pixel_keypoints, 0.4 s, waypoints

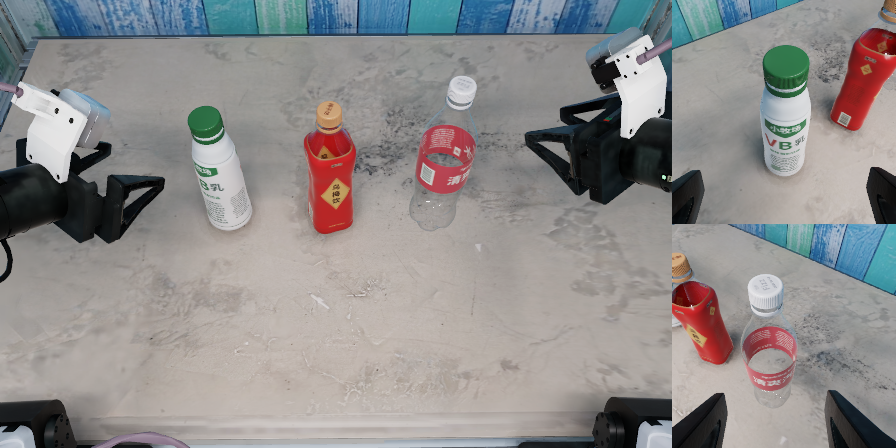R 217 -95 565, -54 -34 77, 80 -50 33, 49. L -226 -61 608, 53 -33 78, 80 49 -34, 81. Camera 700, 0 -55 -83

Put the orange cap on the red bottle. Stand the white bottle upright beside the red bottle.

done
